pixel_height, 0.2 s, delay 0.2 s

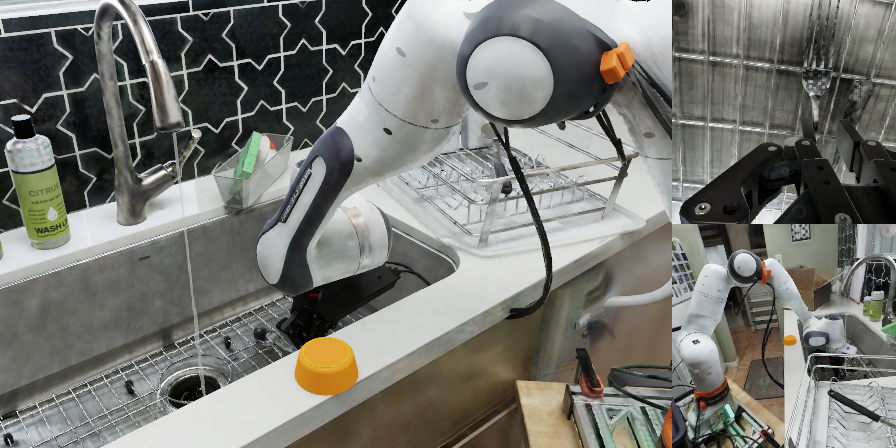R -40 672 835, -5 100 5, -71 0 -71, 24. Camera 733, 0 46 89, 100 0 0

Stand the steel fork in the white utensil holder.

R313350058501500502500
